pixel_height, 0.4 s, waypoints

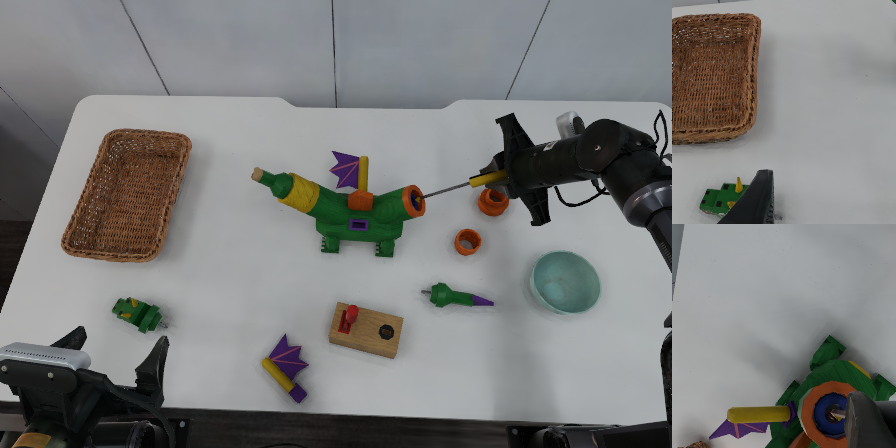R 233 630 393, -33 85 40, 35 50 -79, 18. L -281 566 120, 10 51 86, 99 1 -12, 99. Camera 855, -2 90 44, 100 3 0

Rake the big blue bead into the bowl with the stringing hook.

R490177222501500500482
